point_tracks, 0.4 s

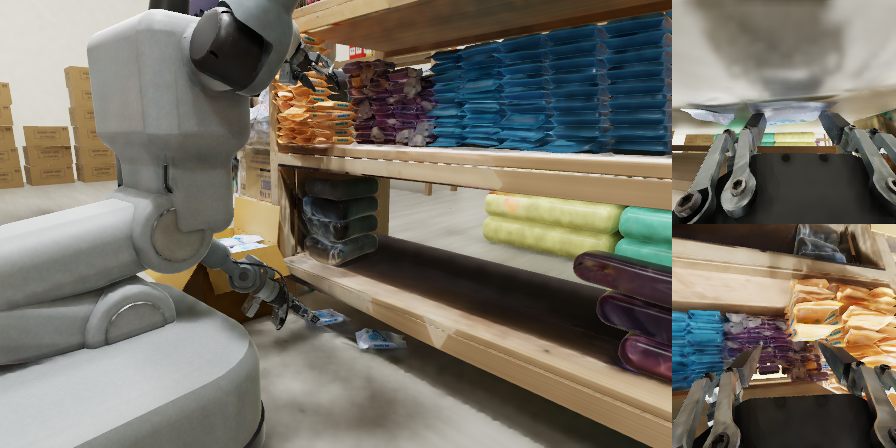R -25 -350 1068, 51 39 77, -79 -13 59, 80. L -66 302 1322, 65 53 54, -53 -19 83, 68. Camera 624, 0 -97 -22
0: (299.7, 56.3, 0.976)
1: (341.8, 87.7, 1.038)
2: (311.6, 90.0, 1.098)
10: (288.7, 302.2, 1.257)
11: (308.9, 313.1, 1.359)
12: (322.3, 323.7, 1.286)

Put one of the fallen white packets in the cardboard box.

0: (299.7, 56.3, 0.976)
1: (341.8, 87.7, 1.038)
2: (311.5, 90.1, 1.098)
10: (269.0, 288.3, 1.196)
11: (289.4, 308.5, 1.281)
12: (299.1, 316.4, 1.222)
